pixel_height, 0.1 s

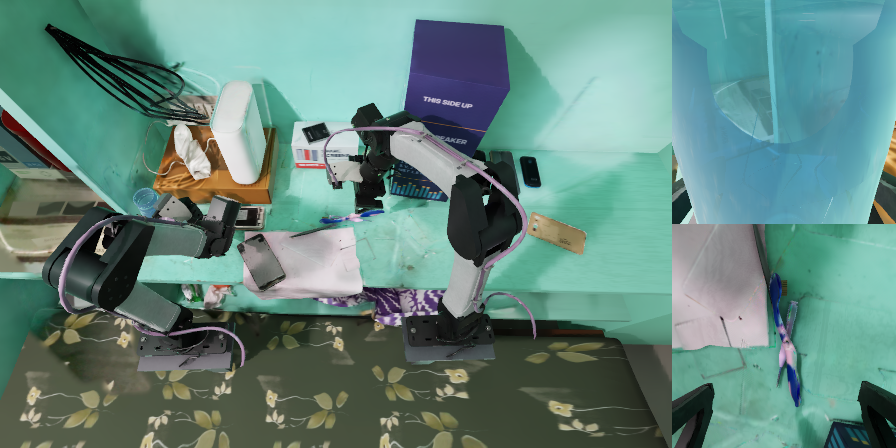R 61 733 475, -29 96 -1, -10 -2 99, 90. L -418 743 412, -91 10 40, 40 0 92, 72. Camera 875, 1 88 47, 100 -1 0

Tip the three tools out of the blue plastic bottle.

R354196139496494501500 L159218128500498501488
